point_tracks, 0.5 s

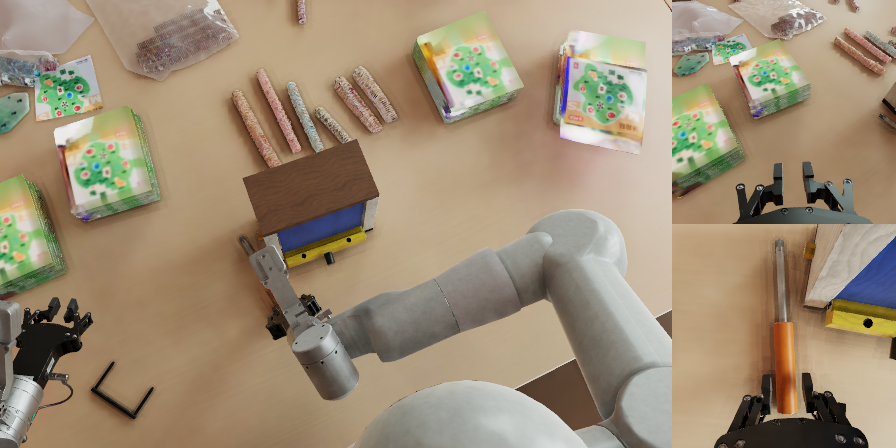R -81 139 1096, -28 -16 95, 84 -53 15, 29. L -386 120 936, 6 -64 77, 100 7 -2, 18. Camera 1126, 0 -28 -96
0: (303.6, 330.7, 0.982)
1: (274.4, 316.0, 1.092)
2: (299.3, 300.0, 1.099)
10: (26.9, 378.4, 0.844)
11: (76.0, 310.2, 0.936)
12: (49.0, 308.2, 0.936)

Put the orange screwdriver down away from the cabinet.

0: (305.5, 332.0, 0.969)
1: (275.5, 316.8, 1.079)
2: (300.9, 300.5, 1.086)
10: (26.9, 378.4, 0.844)
11: (76.0, 310.2, 0.936)
12: (49.1, 308.2, 0.936)
